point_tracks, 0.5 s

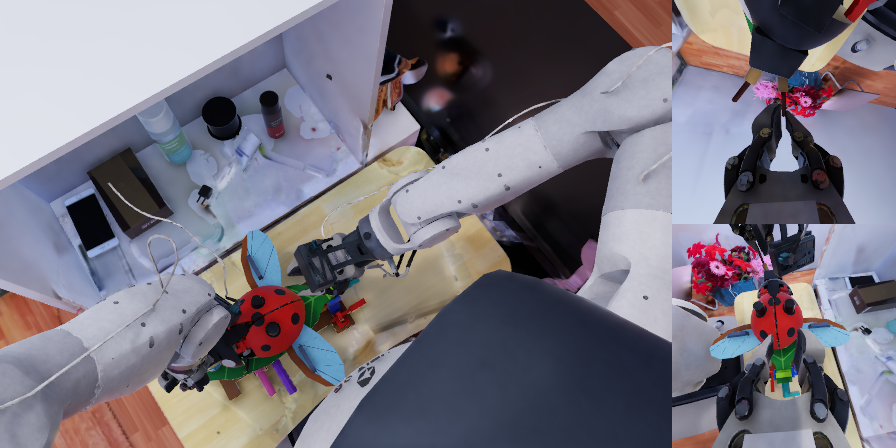R -61 99 914, -79 49 37, -41 -87 27, 27. L -248 256 897, -21 57 79, 83 53 -16, 3. Camera 1150, 0 -30 -95
0: (357.2, 249.8, 0.869)
1: (304.7, 297.2, 0.908)
2: (293.3, 271.4, 0.920)
10: (182.6, 353.5, 0.801)
11: (188.8, 386.3, 0.895)
12: (177.6, 378.0, 0.898)

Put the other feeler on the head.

0: (357.2, 249.9, 0.869)
1: (304.8, 297.3, 0.908)
2: (293.3, 271.4, 0.920)
10: (184.4, 351.7, 0.806)
11: (195.3, 387.7, 0.898)
12: (175.2, 372.8, 0.905)
